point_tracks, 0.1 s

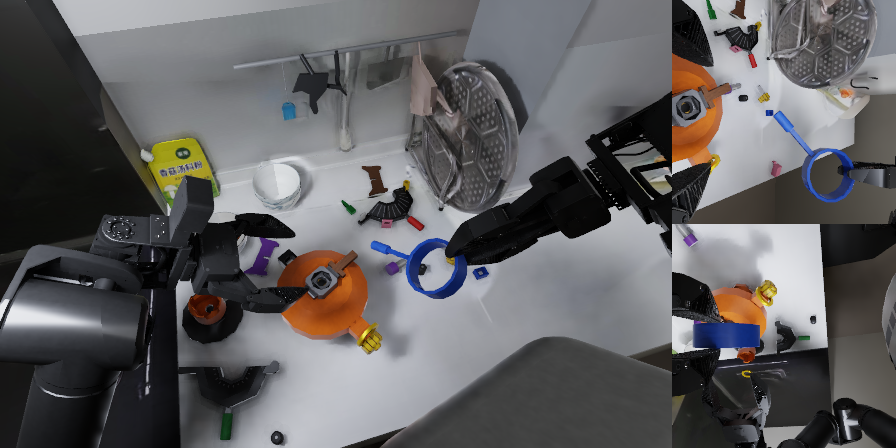R 159 40 481, -72 48 49, -68 -37 -64, 26. L -47 58 569, 84 9 54, 27 80 -54, 92. Camera 766, 0 -56 -83
0: (553.1, 207.6, 0.421)
1: (467.2, 260.1, 0.495)
2: (450.5, 249.0, 0.466)
10: (227.3, 259.2, 0.504)
11: (314.2, 295.1, 0.539)
12: (297.7, 232.2, 0.600)

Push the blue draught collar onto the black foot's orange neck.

0: (523.6, 210.1, 0.448)
1: (438.1, 257.1, 0.503)
2: (432.0, 252.3, 0.489)
10: (227.3, 259.3, 0.504)
11: (314.2, 295.1, 0.539)
12: (297.7, 232.2, 0.599)
